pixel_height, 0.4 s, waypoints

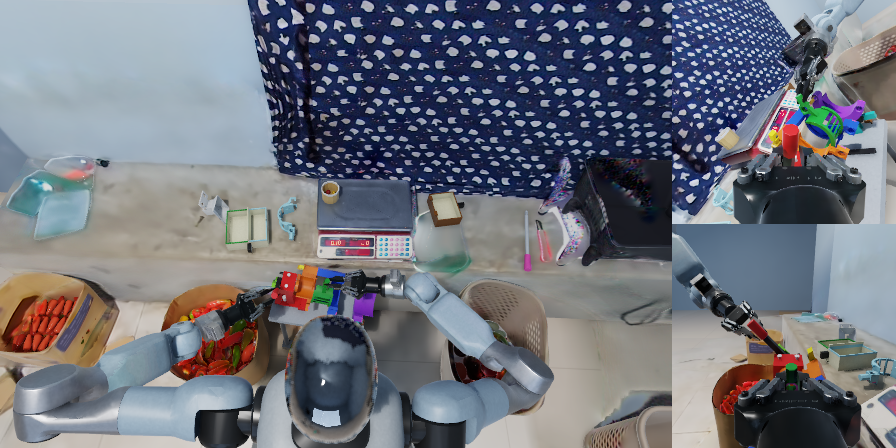R -27 1195 512, -96 22 16, 16 -2 99, 16. L -190 1182 473, 77 26 58, 31 64 -70, 23. Camera 1334, 0 85 52, 100 0 0

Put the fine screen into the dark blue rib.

R327286139513502498484 L275292152500500500499
